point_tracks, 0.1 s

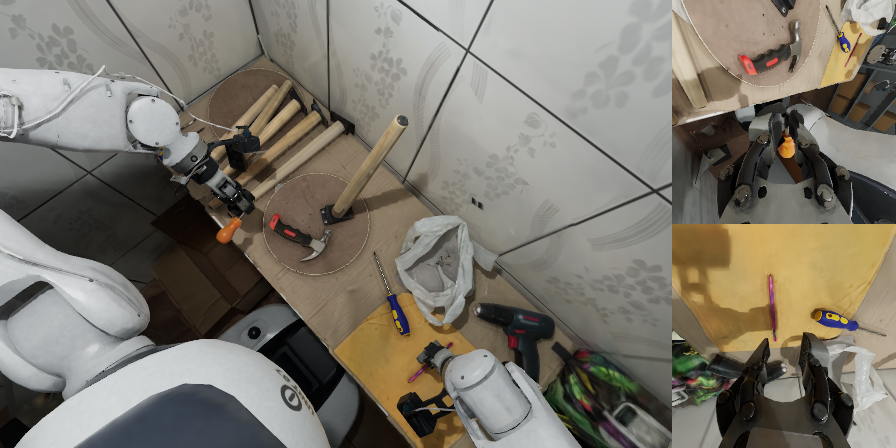R 212 297 691, -4 25 97, -63 -76 17, 42. L -194 -36 702, 50 56 66, 63 30 -72, 5. Camera 840, 0 -29 -96
0: (456.9, 372.8, 0.575)
1: (444.2, 373.6, 0.686)
2: (424.6, 349.7, 0.696)
10: (205.3, 171.0, 0.622)
11: (250.0, 209.1, 0.693)
12: (245.1, 206.2, 0.711)

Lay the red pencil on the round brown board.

0: (459.8, 374.3, 0.592)
1: (449.3, 377.4, 0.700)
2: (429.8, 353.2, 0.714)
10: (187.4, 149.6, 0.631)
11: (230.6, 188.1, 0.713)
12: (226.7, 185.4, 0.726)
